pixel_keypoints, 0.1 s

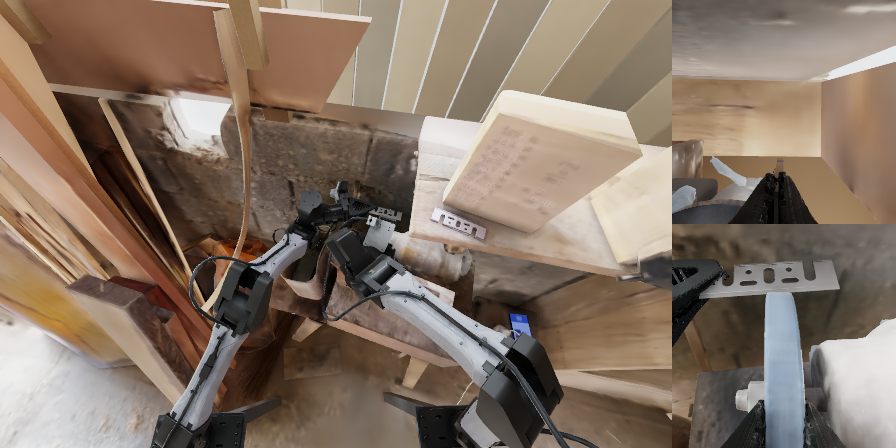R 112 41 699, 35 -37 86, 91 34 -23, 15. L 104 -50 782, 98 -18 7, -4 -52 -86, 4. Camera 785, 1 -50 -87

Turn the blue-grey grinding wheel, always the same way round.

R530568457530528471552540462 L495485497536472500536477491
